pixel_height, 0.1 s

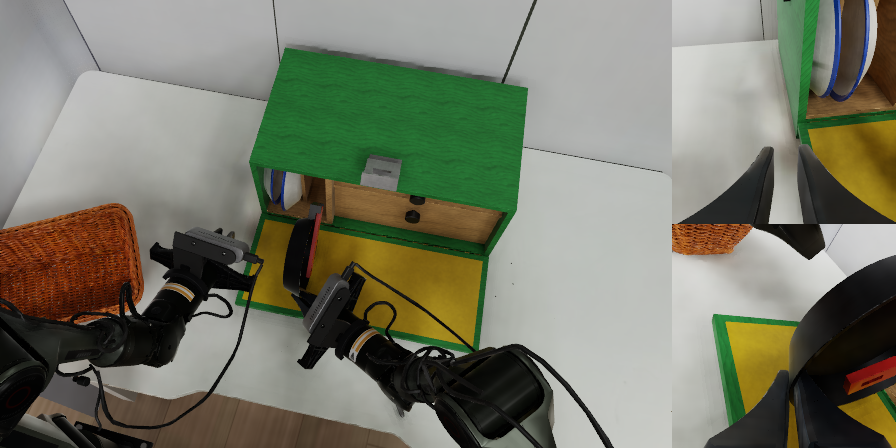R -56 906 298, -69 31 65, 51 -43 74, 3. L -178 863 380, 30 44 85, 94 0 -33, 14. Camera 990, 0 91 42, 100 0 0

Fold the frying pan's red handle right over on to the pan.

R299296085502498499497 L224239127500501499501
